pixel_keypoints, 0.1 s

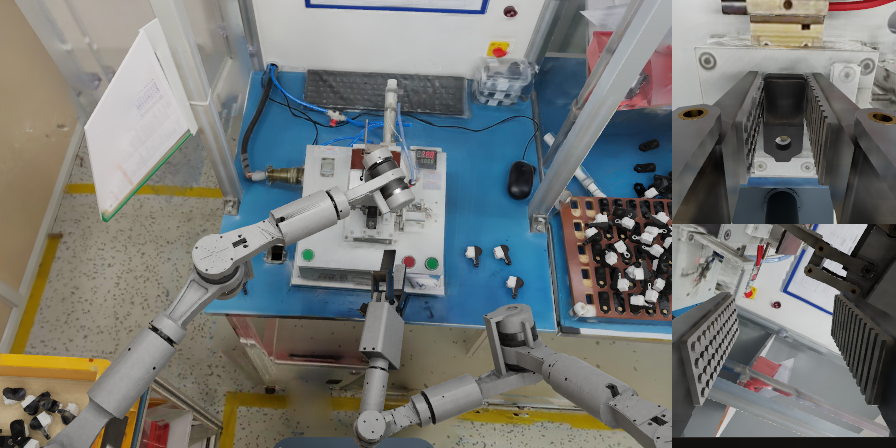R 114 76 1130, 19 -85 49, -43 -52 -74, 48. L 77 -32 1221, 4 21 98, 100 7 -5, 21. Camera 1302, -2 -45 -89

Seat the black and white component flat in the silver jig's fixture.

R549644500564572502552545498 L538456502545479502529477502
